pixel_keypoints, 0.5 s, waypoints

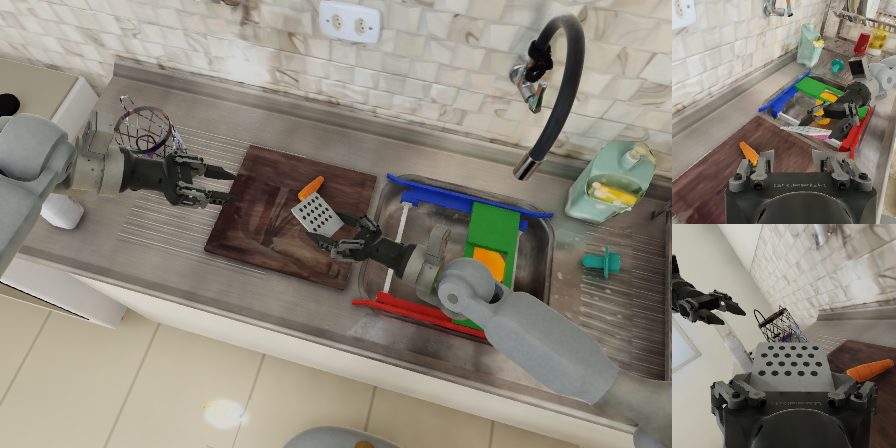R -31 -4 853, -87 -39 30, 46 -43 78, 92. L -176 -63 770, 81 10 58, 28 81 -52, 47. Camera 1025, 0 -41 -91

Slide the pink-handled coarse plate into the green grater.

R546546481488491473502480450 L368506544443497487433470510
